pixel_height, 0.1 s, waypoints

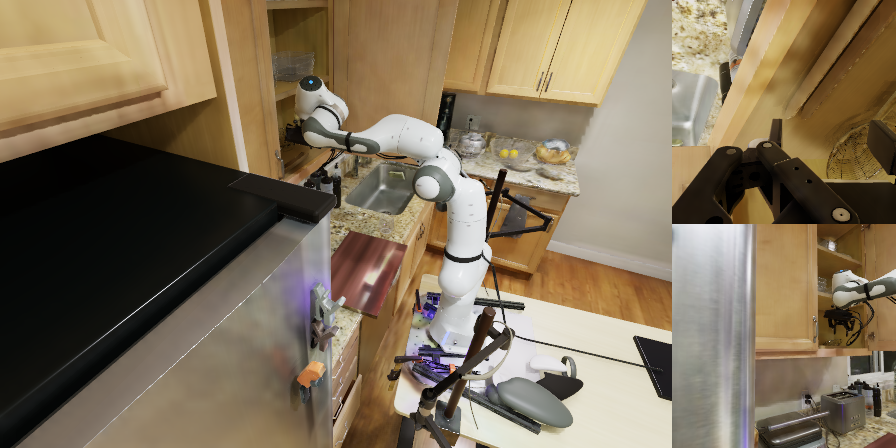R -133 490 1268, -16 80 58, -97 -23 3, 62. Camera 1083, 0 57 82, 100 0 0

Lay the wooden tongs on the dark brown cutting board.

R301147580498497499499
